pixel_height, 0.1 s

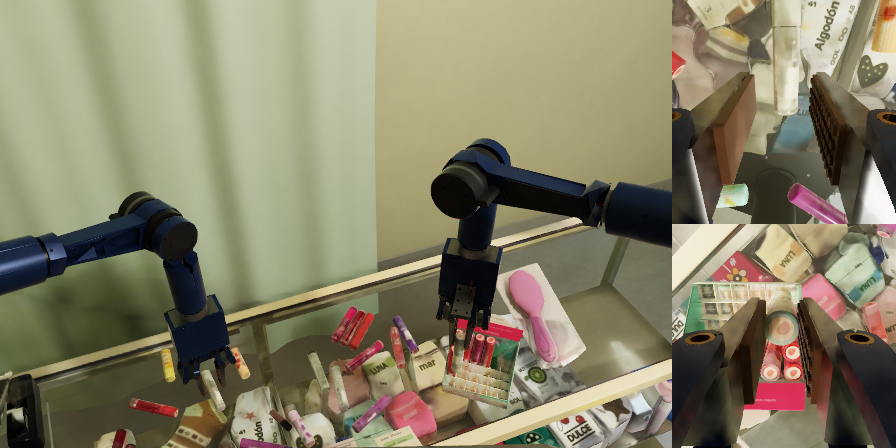R 188 788 638, 1 100 -6, -94 3 33, 16. L -227 881 621, 0 100 0, 88 0 47, 27. Camera 936, -1 65 76, 100 2 0

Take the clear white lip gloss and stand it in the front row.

R460340140500500500493 L211383053500501500501
